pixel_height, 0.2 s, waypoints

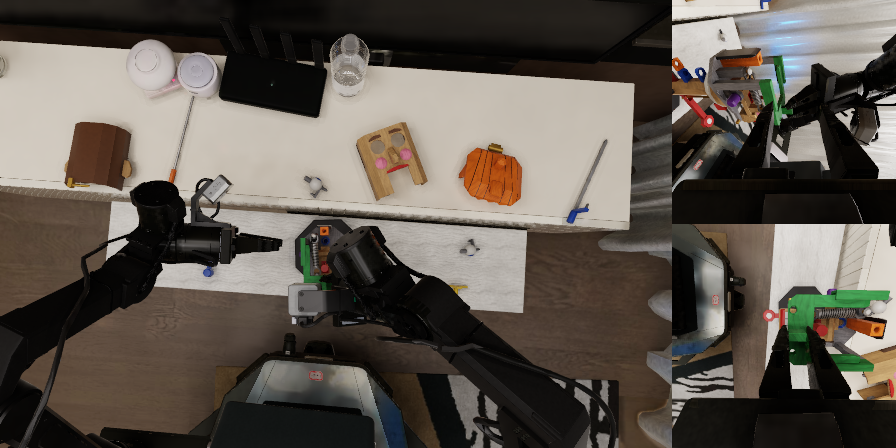R -18 679 -68, -50 87 -1, -2 0 100, 14. L -98 659 -2, 98 17 -4, 17 -98 -11, 44. Camera 870, -1 100 5, 100 1 0

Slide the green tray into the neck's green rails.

R327286191500500500513 L276246211500500500501
